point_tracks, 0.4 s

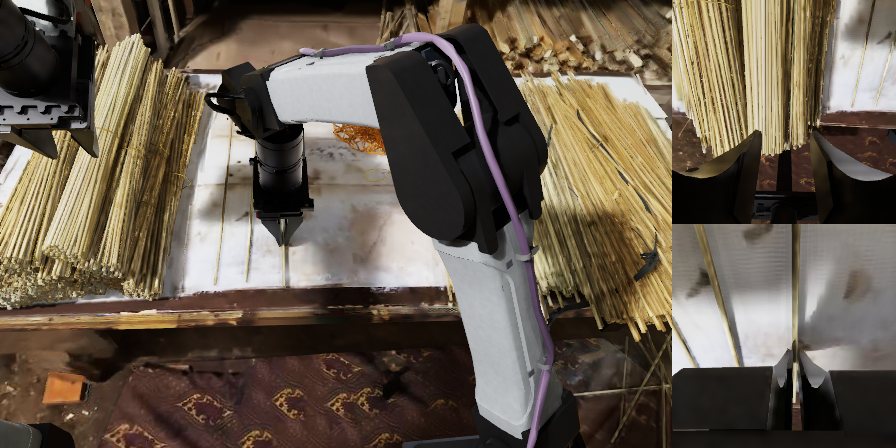R -79 16 683, -8 52 85, 99 -3 11, 4. L -288 -87 500, -10 21 97, 99 -4 11, 39. Camera 571, 6 -61 -79
0: (280.8, 187.1, 0.581)
1: (274.5, 235.1, 0.682)
2: (290.5, 234.6, 0.685)
10: (5.4, 88.4, 0.383)
11: (99.8, 143.1, 0.503)
12: (41.8, 144.2, 0.496)

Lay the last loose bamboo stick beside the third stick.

0: (280.5, 186.4, 0.582)
1: (268.5, 233.8, 0.682)
2: (298.3, 232.4, 0.687)
10: (5.5, 88.5, 0.383)
11: (100.7, 143.2, 0.503)
12: (41.8, 144.2, 0.497)
